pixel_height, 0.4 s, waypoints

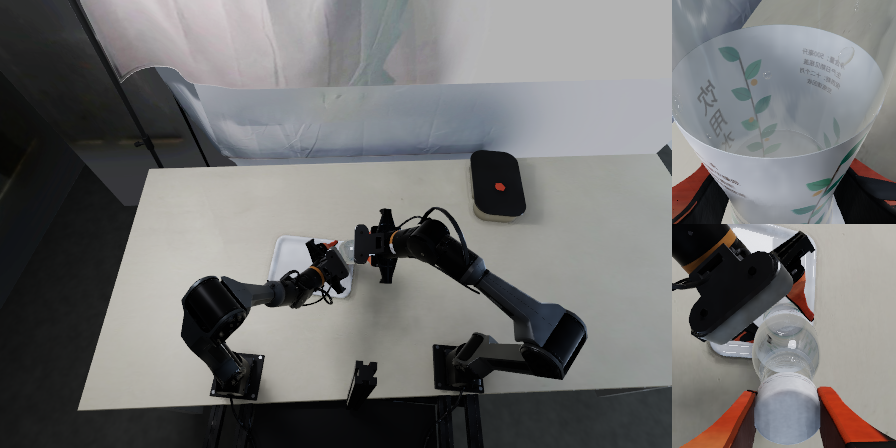R 79 756 385, -39 85 34, 3 -36 93, 38. L 7 905 443, 51 44 74, 53 52 -67, 58. Camera 1020, 0 86 51, 100 0 0

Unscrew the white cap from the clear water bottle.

R369244277529511535462 L335255108487502486460
